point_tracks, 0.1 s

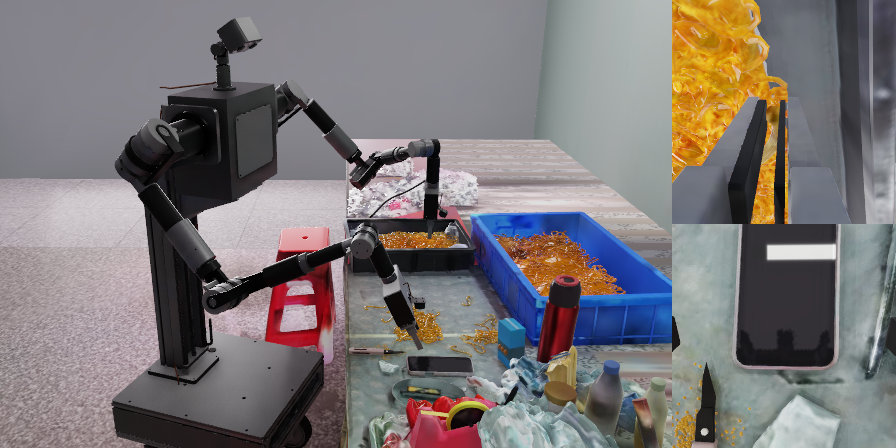R 197 270 1605, 43 85 30, -2 34 -94, 82. L 307 34 2154, 0 94 34, -16 34 -93, 5. Camera 896, 0 -94 -34
0: (397.2, 294.5, 1.569)
1: (415.0, 324.7, 1.653)
2: (418.9, 345.7, 1.557)
10: (431.5, 199.6, 2.113)
11: (429.6, 235.9, 2.142)
12: (429.8, 233.2, 2.165)

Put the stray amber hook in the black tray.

0: (397.0, 295.6, 1.570)
1: (414.5, 325.9, 1.654)
2: (417.9, 347.1, 1.559)
10: (431.1, 200.7, 2.169)
11: (429.2, 235.8, 2.201)
12: (429.4, 233.7, 2.219)
